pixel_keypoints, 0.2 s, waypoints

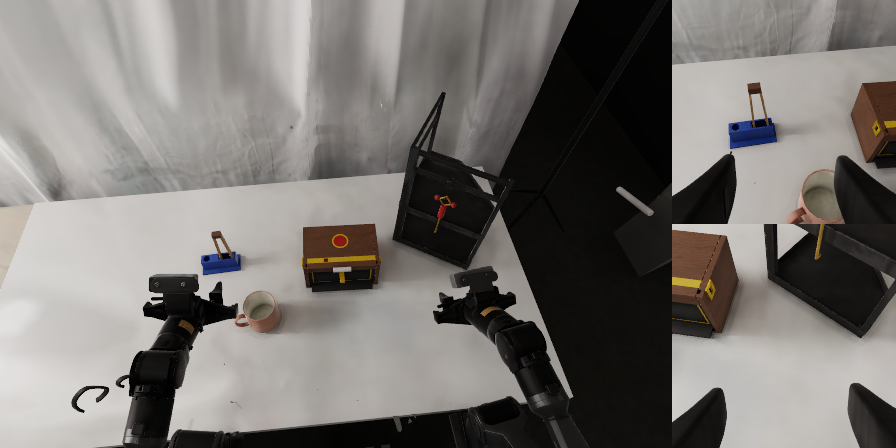R 262 149 879, -15 -19 97, 97 -22 10, 71. L -259 125 806, 1 -41 91, 100 3 1, 59. Camera 1057, -1 -57 -82

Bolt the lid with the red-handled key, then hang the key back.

R651638500601613500643597501 L348657503391602504348599504
